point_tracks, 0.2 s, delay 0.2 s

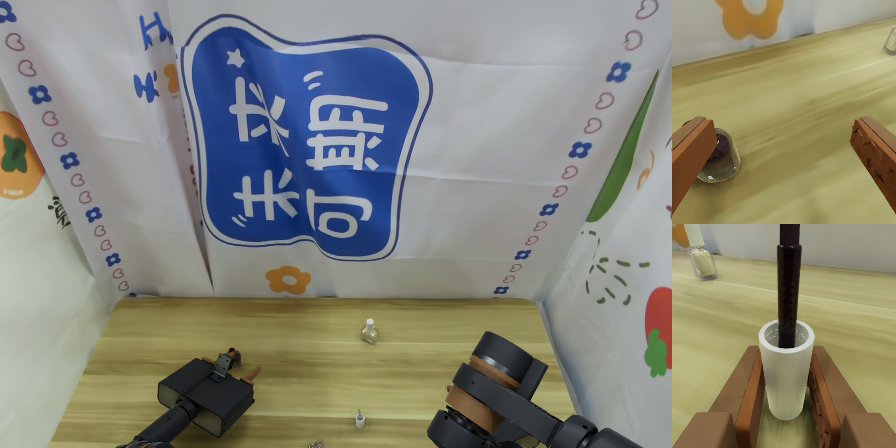R 239 328 912, -34 -42 84, 93 -26 25, 16. L -184 276 910, 44 -26 86, 88 31 -36, 56. Camera 887, -2 -74 -68
0: (496.0, 439.6, 0.811)
1: (449.5, 393.4, 0.908)
2: (465.2, 387.1, 0.917)
10: (200.2, 400.0, 0.807)
11: (258.4, 372.7, 0.897)
12: (227.1, 356.5, 0.924)

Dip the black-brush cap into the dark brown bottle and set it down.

0: (496.0, 439.6, 0.811)
1: (453.0, 391.9, 0.910)
2: (461.8, 388.4, 0.915)
10: (188.5, 415.6, 0.829)
11: (240.4, 374.3, 0.921)
12: (206.7, 363.7, 0.940)
